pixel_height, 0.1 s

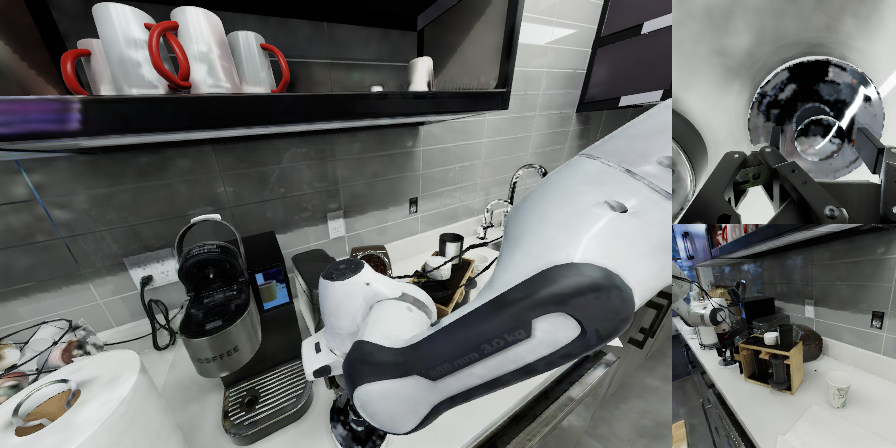R -8 515 281, 0 100 0, 86 0 -52, 68. Camera 550, -4 34 94, 99 11 0

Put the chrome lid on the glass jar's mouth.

R358410034500500500496
